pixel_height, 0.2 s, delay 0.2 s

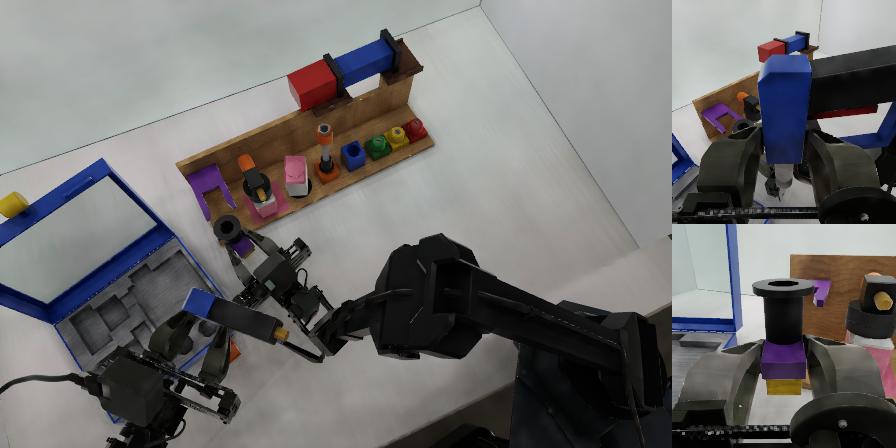R -174 694 232, -71 5 71, 71 0 71, 30. L -153 522 83, 34 26 91, 94 1 -35, 32. Camera 763, -1 94 35, 100 1 0

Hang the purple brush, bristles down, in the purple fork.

R234237064498509502470 L213313242500500500468
